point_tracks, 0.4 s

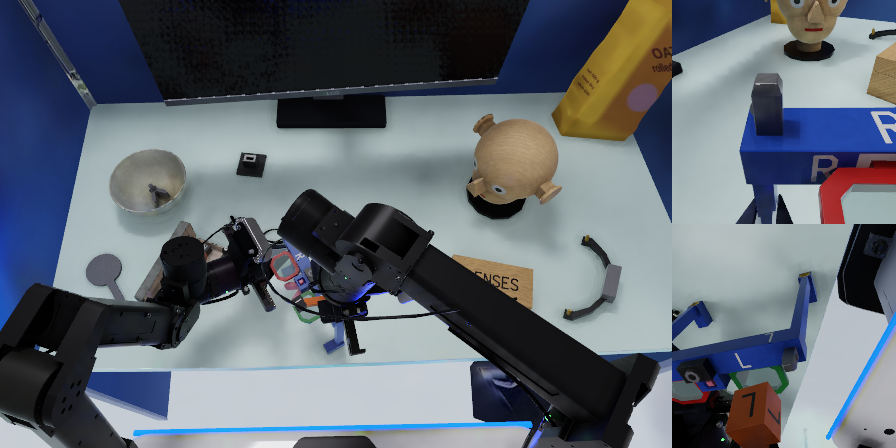R -10 101 674, -20 36 91, 19 93 -32, 12. L -82 46 841, 84 -32 44, 50 77 -40, 8. Camera 864, 0 -46 -89
0: (348.1, 274.4, 0.565)
1: (326.8, 286.3, 0.680)
2: (331.0, 308.9, 0.669)
10: (222.1, 276.3, 0.789)
11: (292.0, 257.3, 0.836)
12: (284.5, 244.3, 0.847)

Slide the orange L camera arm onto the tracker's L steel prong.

0: (346.7, 277.3, 0.589)
1: (323.2, 302.3, 0.695)
2: (324.3, 316.1, 0.686)
10: (222.2, 276.2, 0.789)
11: (290.9, 255.3, 0.838)
12: (285.6, 246.0, 0.846)
